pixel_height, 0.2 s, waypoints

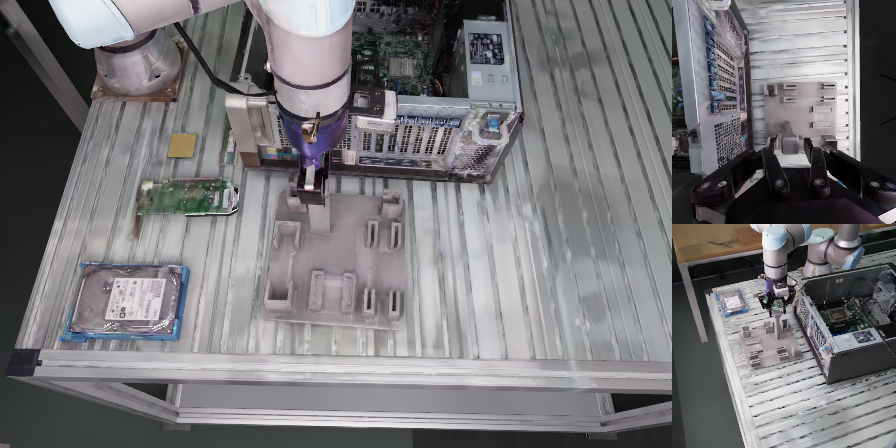R -25 552 345, 0 100 0, -9 0 -100, 49. Camera 700, 0 89 46, 100 0 0

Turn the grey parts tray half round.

R318185141501500500501
